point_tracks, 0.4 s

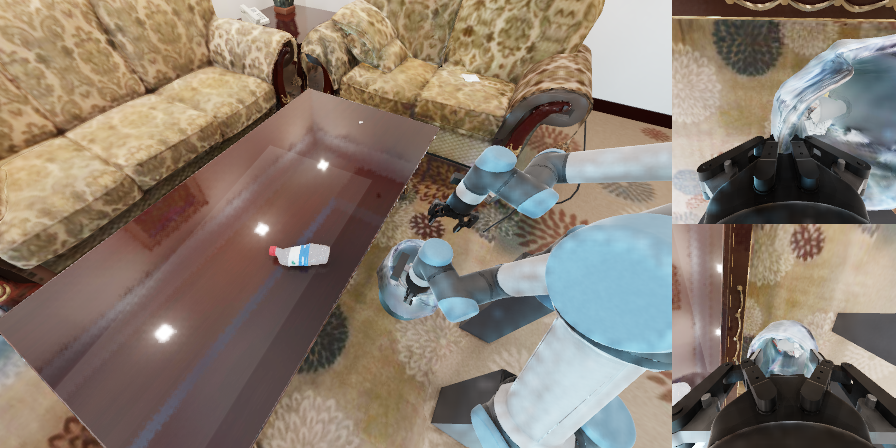R 356 4 862, -12 56 82, 94 33 -8, 73. L 247 241 879, -2 60 80, 51 -68 52, 6. Camera 1297, 1 -60 -80
0: (462.2, 202.3, 0.764)
1: (429.8, 220.6, 0.866)
2: (457.1, 229.8, 0.858)
10: (418.6, 280.2, 0.783)
11: (410.4, 292.2, 0.886)
12: (407.7, 298.6, 0.872)

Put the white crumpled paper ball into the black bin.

0: (464.6, 196.9, 0.763)
1: (431.8, 215.9, 0.864)
2: (459.2, 225.1, 0.857)
10: (413.8, 284.9, 0.788)
11: (405.9, 297.0, 0.889)
12: (403.7, 302.0, 0.879)
